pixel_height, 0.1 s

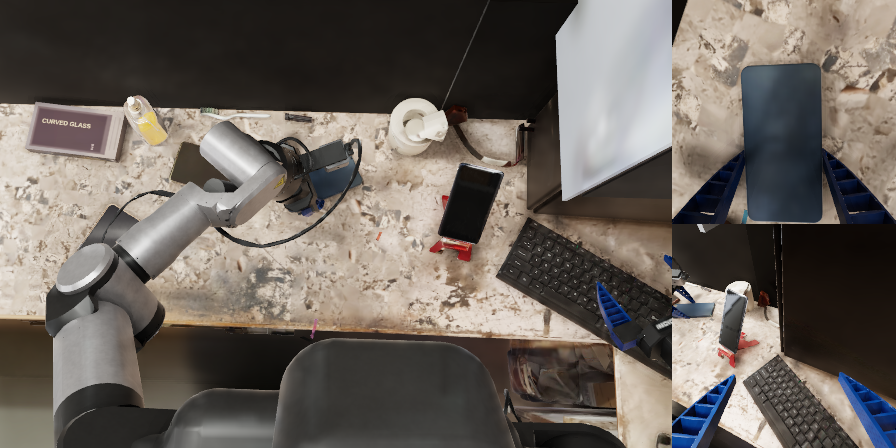R 425 908 98, -30 58 76, 93 1 36, 102. L -48 1151 299, 31 94 14, 40 0 -92, 73. Camera 1164, 0 98 19, 100 0 0

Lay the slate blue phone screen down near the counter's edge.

L311184019500500500479
